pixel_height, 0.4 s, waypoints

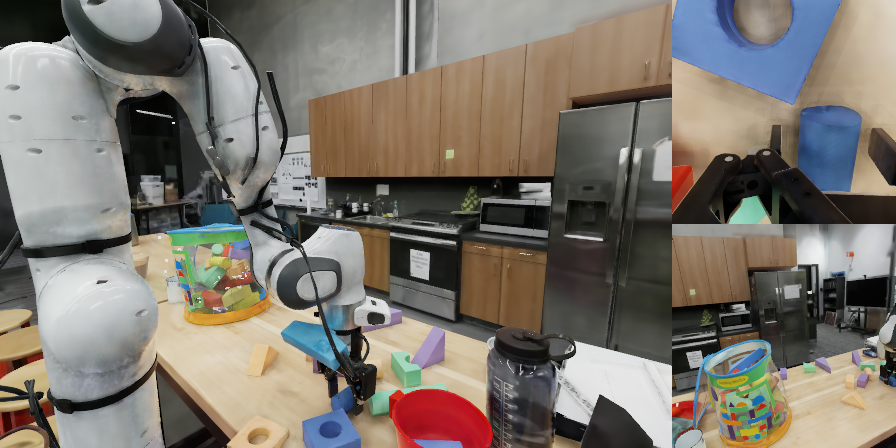R 4 434 570, 0 100 -1, -69 1 72, 66. Camera 452, 0 15 99, 100 3 0

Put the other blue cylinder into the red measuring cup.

R346400018501501501499
